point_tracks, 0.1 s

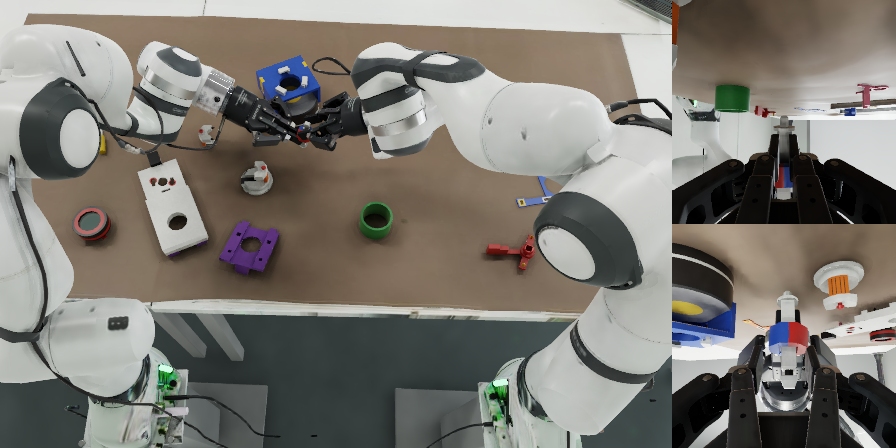R -61 -203 1095, -79 5 62, -29 85 -44, 39. L -82 -188 1130, 87 43 24, 30 -85 44, 11. Camera 1031, 2 -44 -90
0: (353.2, 117.6, 1.022)
1: (311.6, 116.8, 1.108)
2: (302.6, 138.4, 1.082)
10: (247.5, 110.4, 1.100)
11: (300.3, 131.4, 1.137)
12: (295.6, 142.7, 1.123)

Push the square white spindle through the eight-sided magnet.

0: (357.1, 117.9, 1.011)
1: (314.8, 116.3, 1.098)
2: (305.7, 138.4, 1.072)
10: (248.2, 110.8, 1.101)
11: (300.1, 134.1, 1.134)
12: (297.0, 141.2, 1.126)
